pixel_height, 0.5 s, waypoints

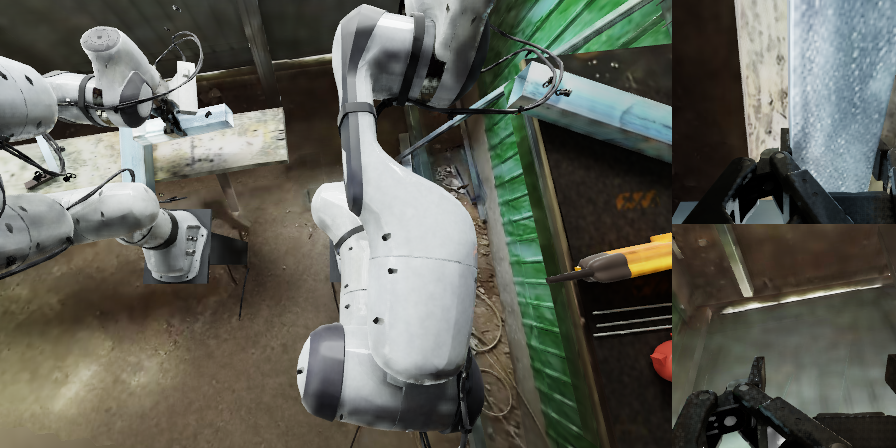R 134 541 462, -1 87 49, -100 -2 2, 88. L -466 840 423, -7 100 -1, 15 0 -99, 54. Camera 948, 0 99 14, 100 0 0

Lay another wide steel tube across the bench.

L183127100498500512460
